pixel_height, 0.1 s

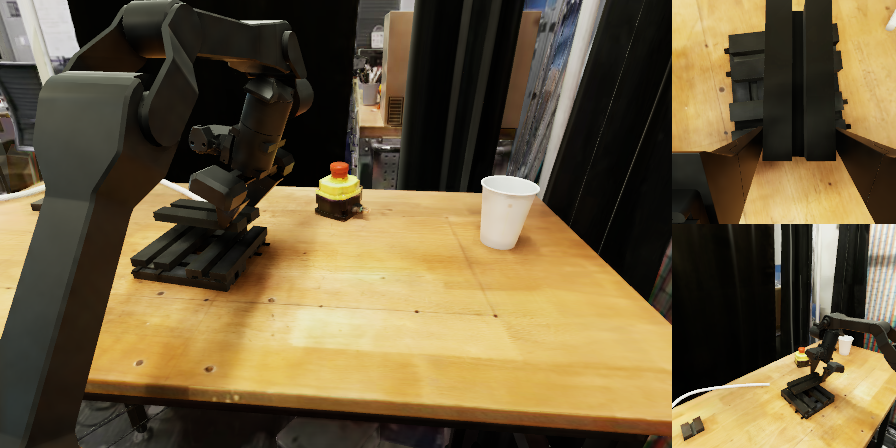R -148 240 533, -36 93 11, 33 2 94, 59. Camera 325, 0 43 90, 100 -1 0

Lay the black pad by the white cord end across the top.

R235214085502490503460
